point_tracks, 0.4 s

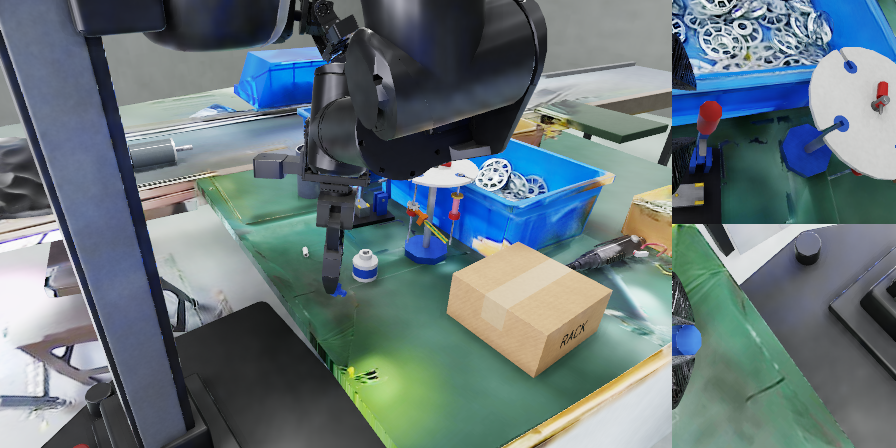R -7 100 753, -7 92 40, 9 -39 92, 21. L 90 -210 977, 50 85 16, -85 51 -11, 34. Camera 523, 0 -86 -50
0: (336.4, 217.5, 0.706)
1: (330.2, 290.6, 0.734)
2: (332.7, 277.9, 0.772)
10: (350.5, 76.1, 0.958)
11: (367.4, 132.7, 0.974)
12: (388.2, 120.5, 0.980)

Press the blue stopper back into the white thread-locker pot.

0: (349.5, 216.1, 0.696)
1: (314.6, 273.4, 0.747)
2: (318.8, 267.6, 0.765)
10: (350.5, 76.1, 0.959)
11: (367.3, 132.7, 0.975)
12: (388.4, 120.4, 0.981)
